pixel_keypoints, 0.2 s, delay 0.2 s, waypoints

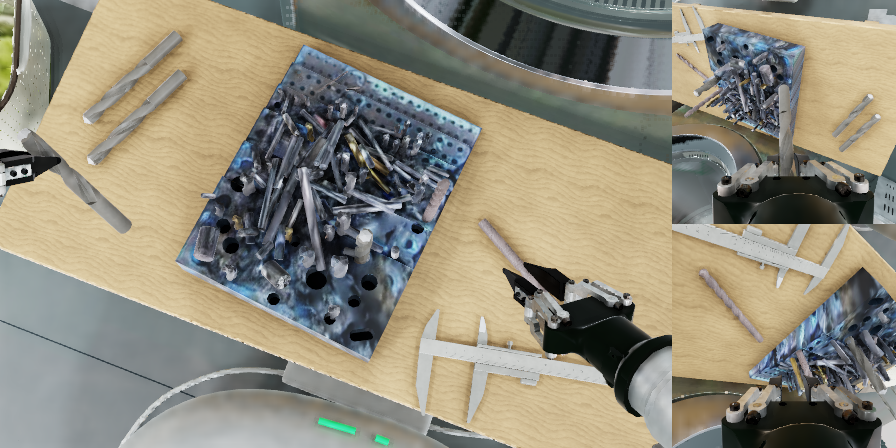R 179 47 839, -40 -41 82, -91 22 -34, 23. L -249 -54 732, 59 -21 78, -81 -22 55, 16. Camera 1221, 0 -21 -98

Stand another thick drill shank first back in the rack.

R776674507713583512678571500 L130474494247432487261447501
